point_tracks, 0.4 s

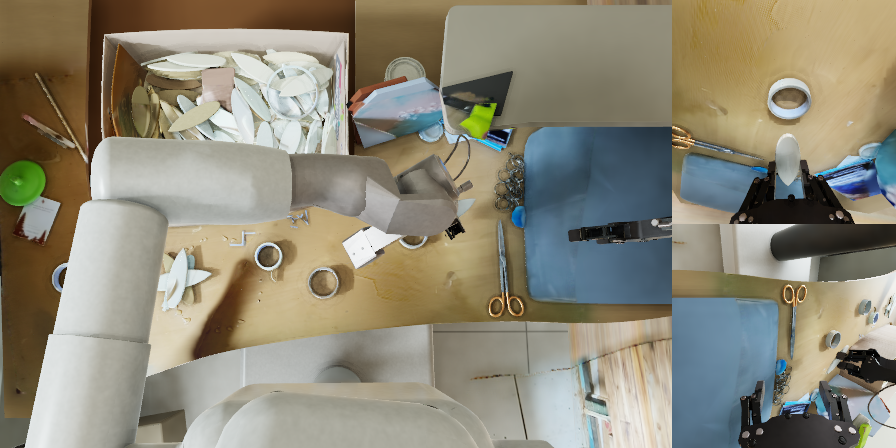R 388 19 872, -58 13 80, -81 -6 -58, 68. L 183 -18 931, 30 4 95, -47 -86 19, 28. Camera 988, 0 -17 -98
0: (674.7, 226.7, 0.776)
1: (606.9, 238.1, 0.898)
2: (574.8, 235.4, 0.847)
10: (438.7, 207.6, 0.817)
11: (441.2, 199.9, 0.936)
12: (456.2, 225.5, 0.927)

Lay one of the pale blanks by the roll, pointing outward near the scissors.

0: (674.7, 226.7, 0.776)
1: (607.3, 238.1, 0.899)
2: (574.4, 235.3, 0.846)
10: (450.6, 208.7, 0.829)
11: (456.7, 204.1, 0.946)
12: (466.0, 224.2, 0.939)
